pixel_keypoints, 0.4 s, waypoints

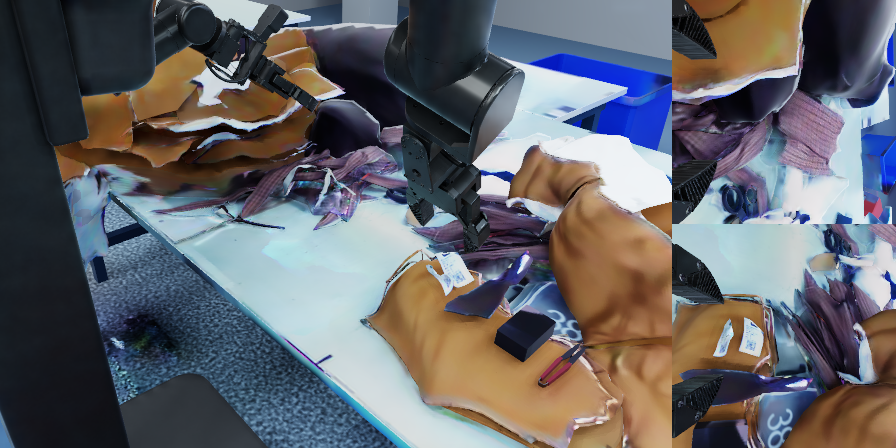R 167 11 886, 20 53 83, 72 50 -49, 72. L -74 -278 1368, 61 32 72, 60 41 -69, 97. Camera 657, 0 -86 -51

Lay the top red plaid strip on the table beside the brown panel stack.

R608441500586487501638536499 L473298477513355493482340475
